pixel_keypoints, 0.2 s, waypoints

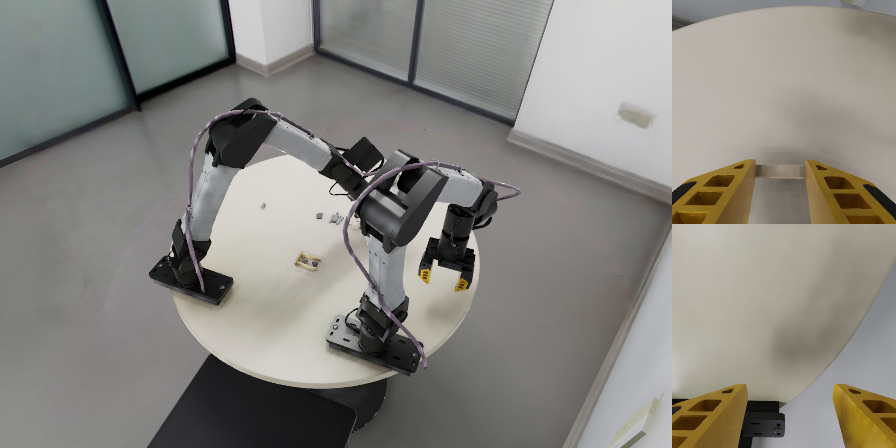R 237 128 1015, -7 83 56, 94 24 -24, 56. L 138 -6 1173, 67 66 33, -29 66 -70, 32. Camera 877, 0 -71 -70

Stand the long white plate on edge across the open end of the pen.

R618521500587578501624594499 L521440465547498482552480475
